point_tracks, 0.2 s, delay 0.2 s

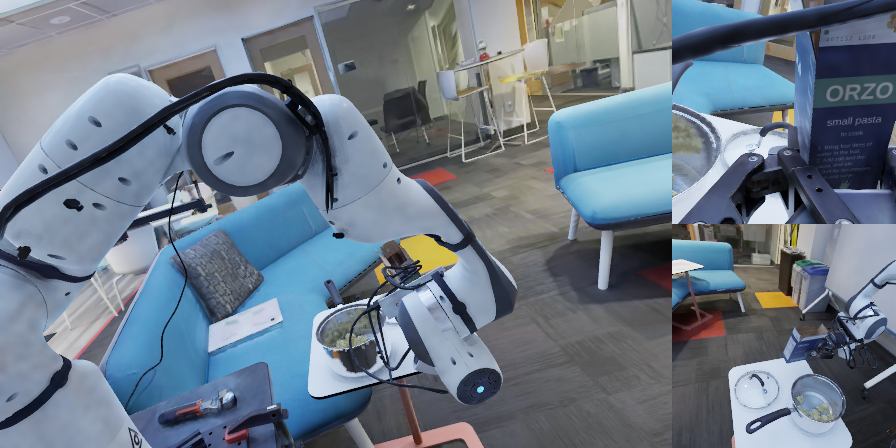R 182 150 875, -6 -24 97, 86 -50 -7, 44. Camera 624, -28 -90 -32
0: (432.3, 314.6, 0.758)
1: (403.7, 297.0, 0.877)
2: (428.5, 283.1, 0.873)

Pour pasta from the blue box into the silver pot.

0: (466.1, 325.9, 0.783)
1: (426.1, 311.8, 0.895)
2: (450.3, 301.6, 0.905)
